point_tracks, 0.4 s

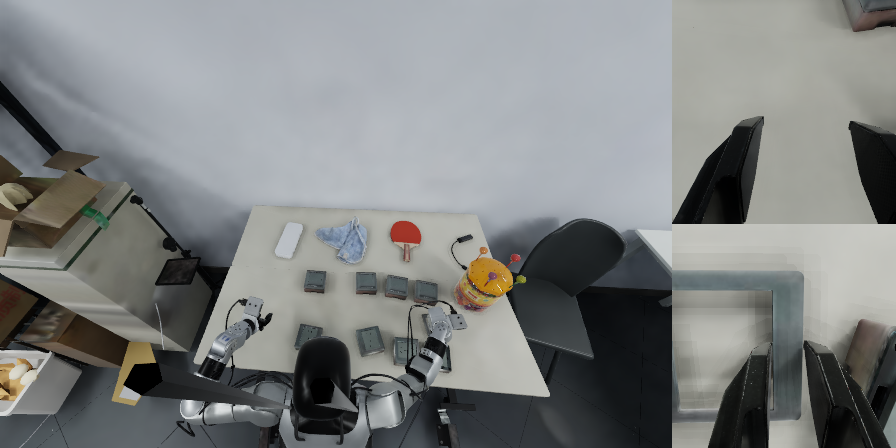R 389 409 978, 34 60 72, 7 75 -66, 16. L -260 321 941, 24 -9 97, 95 24 -21, 48. Camera 1033, 0 -65 -76
0: (437.8, 322.3, 0.891)
1: (437.9, 328.1, 0.990)
2: (441.1, 337.8, 0.966)
10: (245.2, 328.5, 0.825)
11: (272.6, 315.6, 0.934)
12: (255.9, 309.8, 0.948)

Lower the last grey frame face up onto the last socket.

0: (443.8, 313.2, 0.865)
1: (441.0, 317.7, 0.969)
2: (446.1, 325.7, 0.950)
10: (245.2, 328.6, 0.825)
11: (272.7, 315.6, 0.934)
12: (255.9, 309.8, 0.948)
